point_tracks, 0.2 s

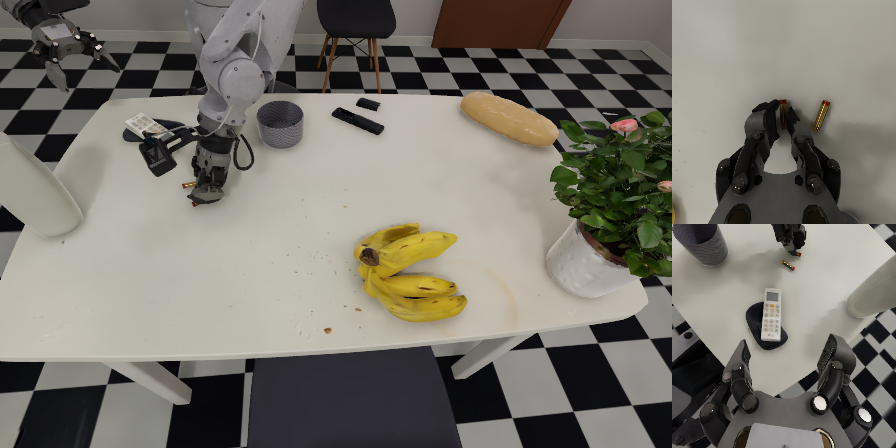R -486 -290 688, 59 77 25, -55 61 -57, 99. L -266 -55 679, -40 78 49, -58 -63 52, 9. Camera 541, 6 -60 -80
0: (46.7, 25.1, 0.658)
1: (121.2, 69.5, 0.722)
2: (64.4, 91.0, 0.654)
10: (215.6, 142.3, 0.620)
11: (199.4, 192.2, 0.686)
12: (204.8, 200.6, 0.671)

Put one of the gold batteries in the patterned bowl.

0: (46.7, 25.1, 0.659)
1: (121.4, 69.4, 0.722)
2: (64.1, 91.0, 0.654)
10: (214.8, 136.2, 0.609)
11: (199.4, 188.8, 0.673)
12: (203.2, 194.7, 0.663)
